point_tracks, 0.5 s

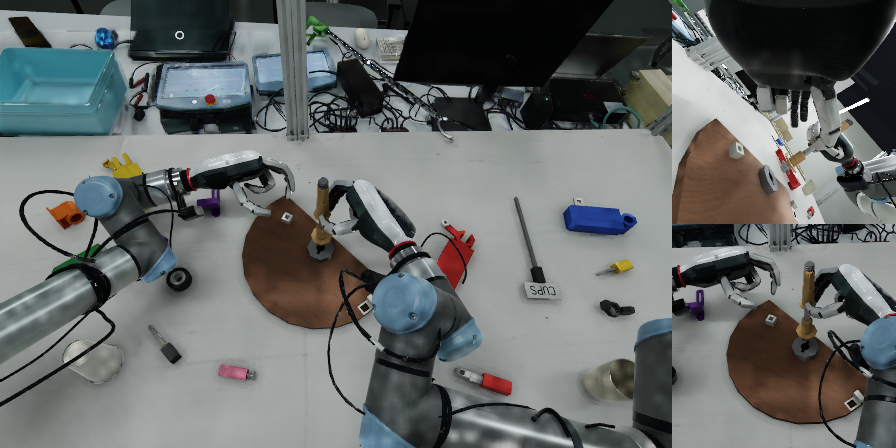R -22 -28 767, -96 -2 27, 16 -85 50, 24, tips -29 115 188, -30 154 189, -52 159 185, -19 106 114, -62 116 85. L -130 -57 816, 70 49 -52, -68 69 -27, 62, tips -66 -92 182, -64 -172 185, -84 -159 173, -37 -102 119, -79 -117 77. Camera 844, 5 -50 -86
0: (383.3, 211.5, 0.736)
1: (323.4, 219.7, 0.756)
2: (327.1, 201.8, 0.779)
3: (-0.029, 0.115, 0.188)
4: (-0.030, 0.154, 0.189)
5: (-0.052, 0.159, 0.185)
6: (-0.019, 0.106, 0.114)
7: (-0.062, 0.116, 0.085)
10: (245.4, 175.1, 0.879)
11: (263.0, 210.8, 0.806)
12: (290.0, 185.8, 0.827)
13: (-0.066, -0.092, 0.182)
14: (-0.064, -0.172, 0.185)
15: (-0.084, -0.159, 0.173)
16: (-0.037, -0.102, 0.119)
17: (-0.079, -0.117, 0.077)

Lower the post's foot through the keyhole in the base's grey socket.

0: (382.0, 214.5, 0.743)
1: (323.7, 217.2, 0.770)
2: (325.4, 209.2, 0.780)
10: (245.5, 175.1, 0.879)
11: (263.5, 210.4, 0.806)
12: (289.7, 186.1, 0.827)
13: (-0.065, -0.091, 0.183)
14: (-0.064, -0.173, 0.185)
